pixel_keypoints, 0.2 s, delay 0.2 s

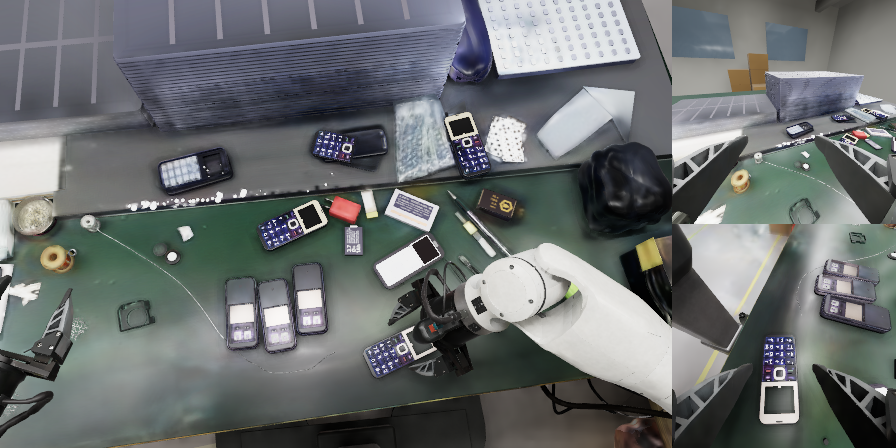R 112 189 834, -52 48 70, -41 -87 28, 73. L -390 90 686, 23 -81 54, 97 22 -8, 82. Camera 870, 0 -31 -95

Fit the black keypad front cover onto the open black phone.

R622640508583719508558642507
